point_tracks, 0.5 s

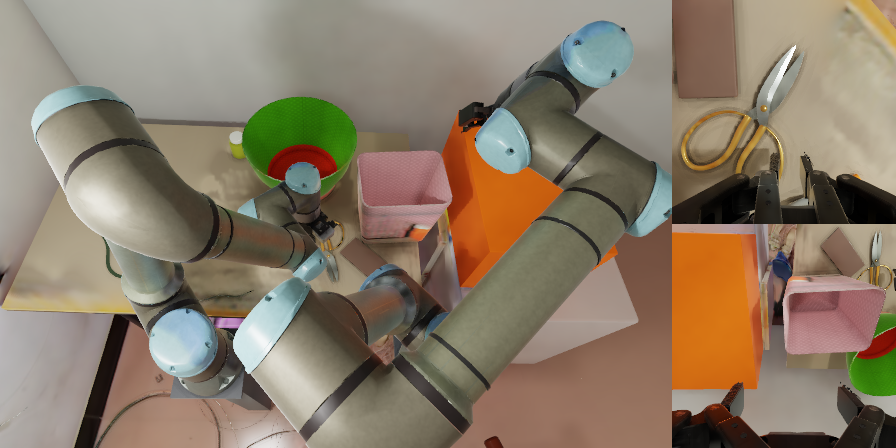R 300 -191 764, -4 3 100, -100 -2 -3, 88. L -80 52 1110, -2 50 87, -72 60 -37, 22. Camera 1051, 2 -50 -87
0: (517.8, 107.5, 0.644)
1: (513.8, 128.5, 0.766)
2: (460.3, 127.0, 0.762)
10: (306.4, 220.9, 1.006)
11: (302.6, 246.5, 1.102)
12: (313.5, 237.6, 1.117)

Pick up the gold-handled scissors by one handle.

10: (305.6, 219.3, 1.027)
11: (302.1, 244.5, 1.124)
12: (312.8, 235.8, 1.139)
